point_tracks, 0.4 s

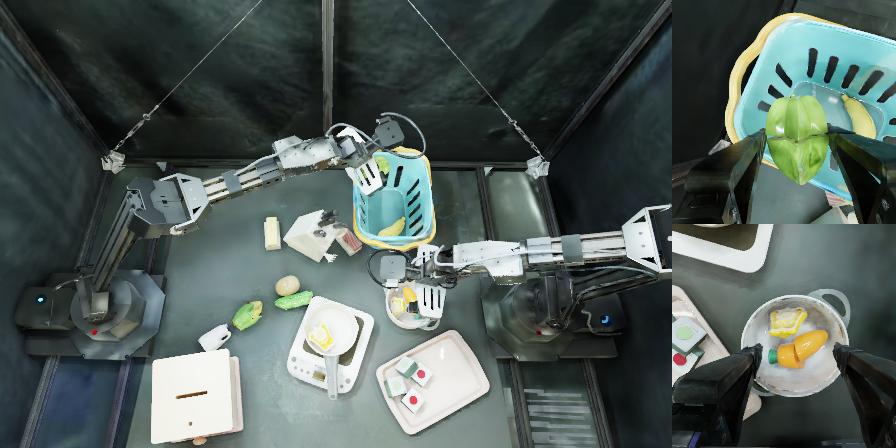R 163 153 936, -30 41 86, 8 -89 45, 60. L 89 -125 985, 48 4 88, 42 86 -27, 49. Camera 1002, 2 -45 -89
0: (438.4, 277.2, 0.833)
1: (410.7, 311.9, 0.918)
2: (410.6, 276.7, 0.954)
10: (351.1, 161.0, 0.880)
11: (381.3, 182.2, 0.975)
12: (367.9, 157.4, 0.994)

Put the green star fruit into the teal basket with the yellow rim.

0: (438.4, 277.1, 0.833)
1: (410.8, 311.9, 0.918)
2: (410.6, 276.7, 0.954)
10: (367.7, 174.2, 0.954)
11: (389.7, 187.7, 1.055)
12: (386.5, 178.7, 1.061)
